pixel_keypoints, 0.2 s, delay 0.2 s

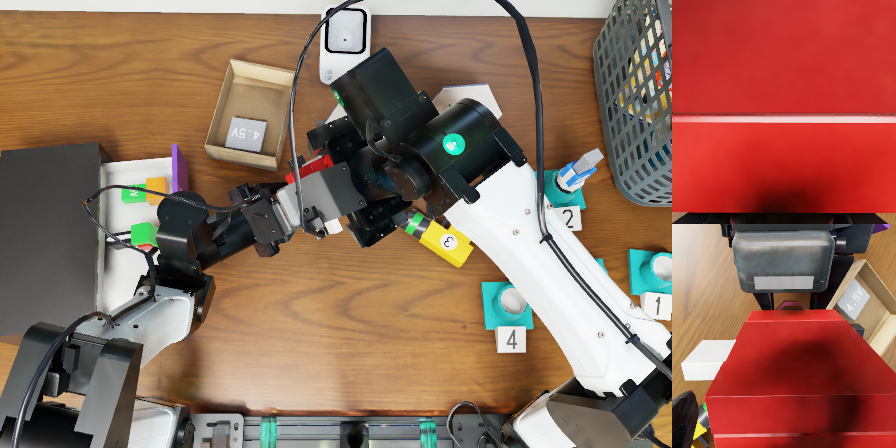R 1 -44 676, -42 9 90, -45 -89 -12, 93. L -46 -39 789, 82 -44 35, 43 89 12, 37. Camera 900, 2 -33 -94

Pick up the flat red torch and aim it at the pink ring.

R545417520517509515475381516 L391516500470468497464449503
